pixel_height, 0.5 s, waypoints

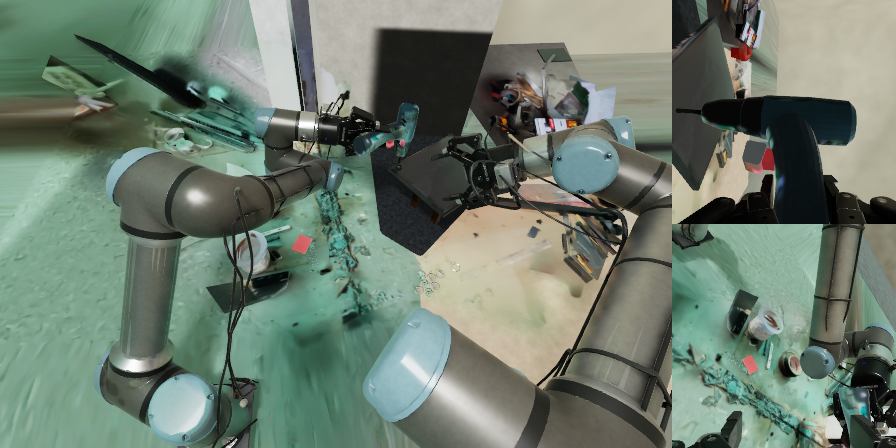R 212 571 515, -75 59 29, -32 -71 62, 87. L 113 614 698, 99 11 -7, 11 -99 5, 42. Camera 963, -1 82 57, 100 1 0

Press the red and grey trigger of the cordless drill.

R413146415404551592500 L384137349500500500459
